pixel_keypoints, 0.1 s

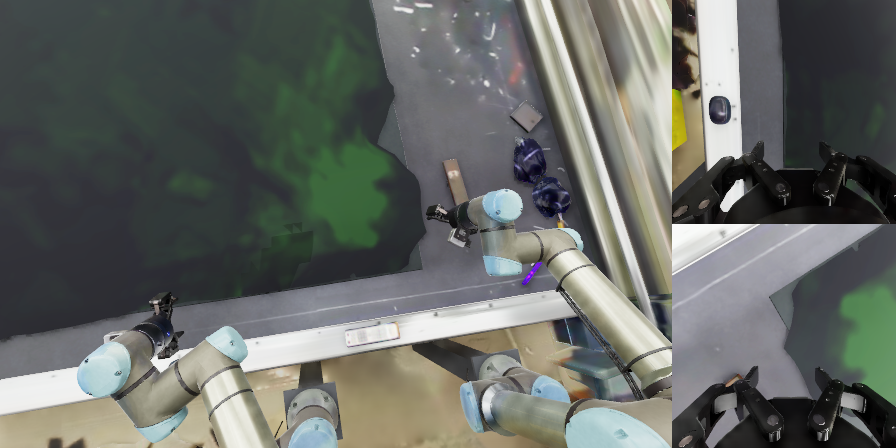R 336 -3 1010, -15 12 98, -90 -44 -8, 87. L -419 242 830, -11 -3 99, -12 -99 -4, 87. Camera 1057, 8 -20 -98

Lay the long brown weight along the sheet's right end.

R637463521633480519601472517 L322661500339605500345668500
